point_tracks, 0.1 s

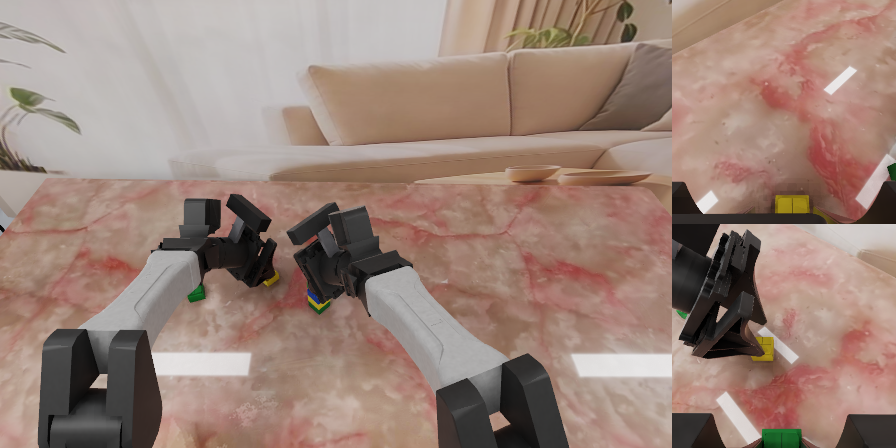R -32 115 753, -54 6 84, 71 -52 49, 28. L -154 92 832, 55 2 84, 71 52 -47, 50. Camera 709, 0 -68 -73
0: (355.5, 290.2, 0.652)
1: (309.5, 292.4, 0.741)
2: (328.0, 277.4, 0.765)
10: (216.8, 272.5, 0.732)
11: (273.0, 277.5, 0.816)
12: (252.2, 258.3, 0.849)

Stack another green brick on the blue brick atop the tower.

0: (355.5, 290.2, 0.652)
1: (311.6, 290.7, 0.744)
2: (326.1, 279.0, 0.762)
10: (219.9, 277.6, 0.745)
11: (274.5, 283.8, 0.829)
12: (254.2, 265.2, 0.863)
